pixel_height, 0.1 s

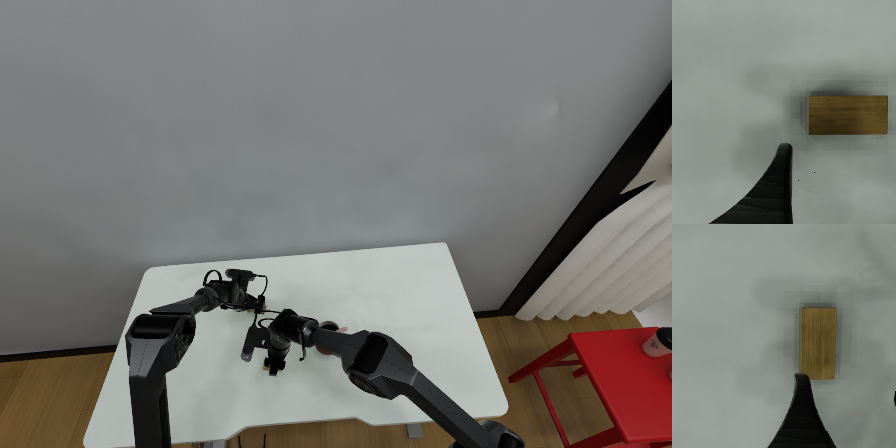R -203 962 334, -26 96 2, 10 0 100, 53. L -307 957 492, 5 94 33, 99 0 -15, 81. Camera 1039, -2 76 65, 100 3 0

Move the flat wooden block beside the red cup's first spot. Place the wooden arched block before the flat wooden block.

R275356073500499499499 L249304080500499500501
